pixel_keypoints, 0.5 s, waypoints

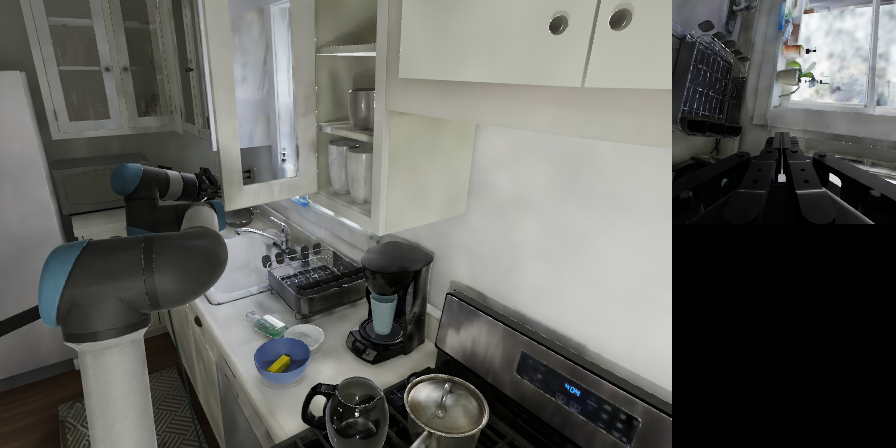R -331 -89 1199, 53 5 85, 19 -98 -6, 1. Camera 882, 0 -94 -35

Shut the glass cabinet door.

R375460426412471429413464429
